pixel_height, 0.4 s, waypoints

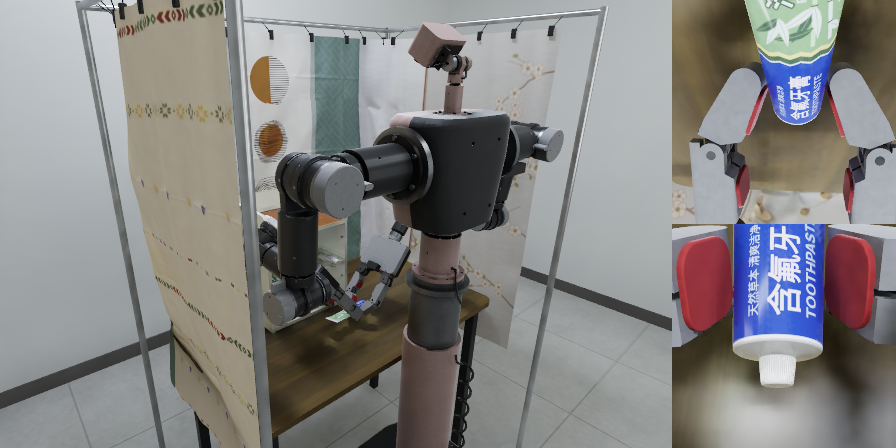R 67 749 1227, -49 74 -47, -69 -1 72, 32. L 27 719 1185, 47 79 39, -64 1 76, 106. Camera 805, 0 34 94, 100 0 0

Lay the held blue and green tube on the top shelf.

L341304103500500500500
